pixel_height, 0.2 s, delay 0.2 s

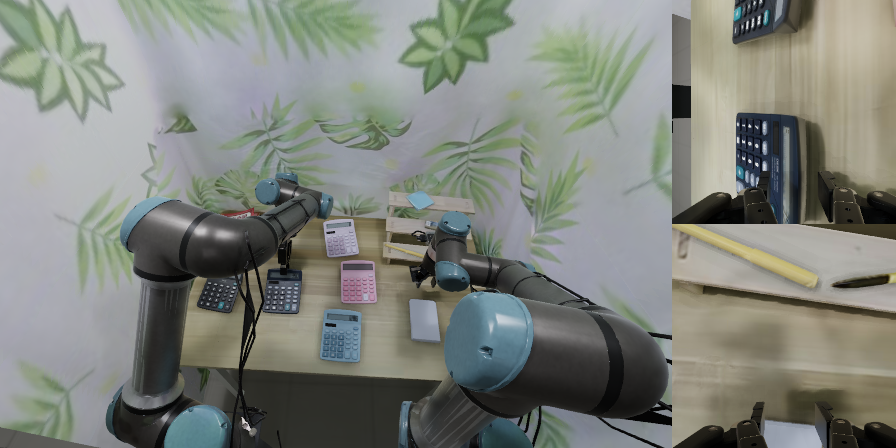R 312 922 512, 0 100 0, 100 0 4, 45. L -152 941 570, -2 74 -67, 3 67 74, 43. Camera 986, 2 77 63, 100 -2 0

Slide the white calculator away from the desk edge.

R426284064500500500499 L284254098500500500502
